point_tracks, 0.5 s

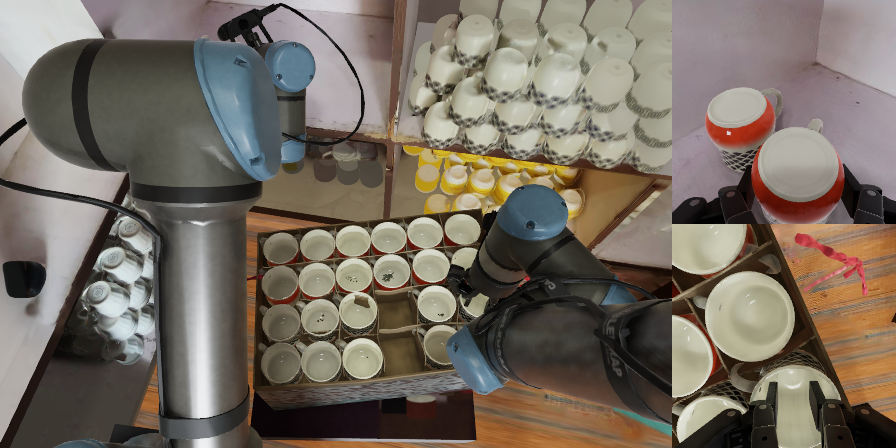R 255 142 849, 5 50 86, 92 32 -24, 31. L -206 -338 999, -45 -31 84, 81 -54 23, 71. Camera 756, -6 -45 -89
0: (494.2, 275.6, 0.745)
1: (464.1, 297.8, 0.855)
2: (492.3, 308.0, 0.843)
10: (255.6, 66.1, 0.898)
11: (256.4, 54.2, 1.009)
12: (219.7, 74.3, 0.988)

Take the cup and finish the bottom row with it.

0: (505.0, 240.1, 0.666)
1: (451.3, 252.1, 0.784)
2: (499.4, 284.5, 0.767)
10: (264.3, 67.7, 0.848)
11: (266.9, 55.1, 0.961)
12: (225.3, 78.4, 0.940)
